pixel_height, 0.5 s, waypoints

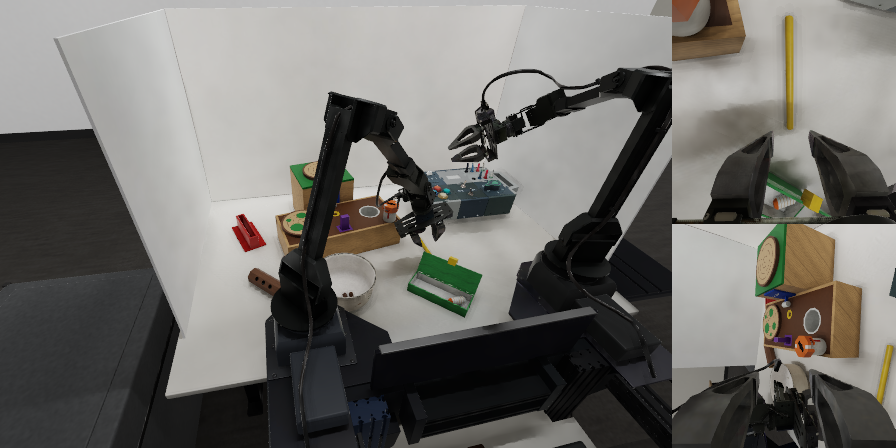R 330 378 851, -88 47 0, 46 86 23, 41. L 259 579 715, 30 93 20, 93 -34 17, 37. Camera 664, 0 59 81, 100 0 0

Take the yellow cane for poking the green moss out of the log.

R454152288499500502499 L433239067482496535499
